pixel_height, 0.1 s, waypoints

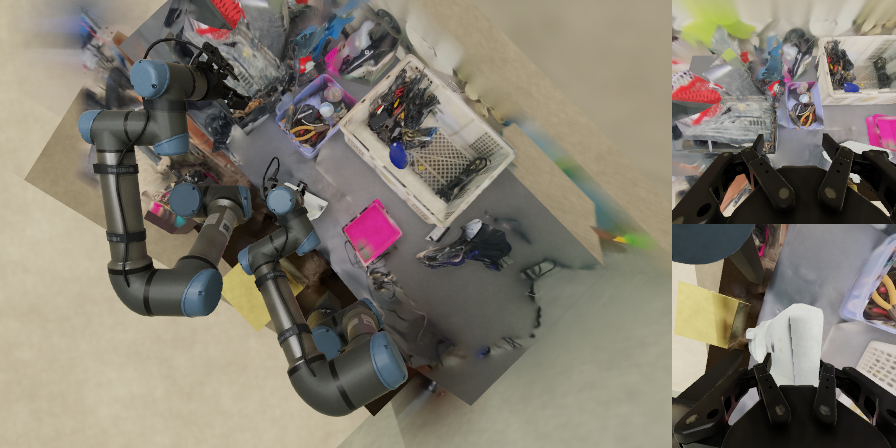R -135 1232 109, 4 100 7, 45 -8 89, 64. L -274 976 405, 35 88 31, 69 -2 -72, 88. Camera 1400, 0 100 3, 100 0 0

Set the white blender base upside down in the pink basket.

R298202168501500500460
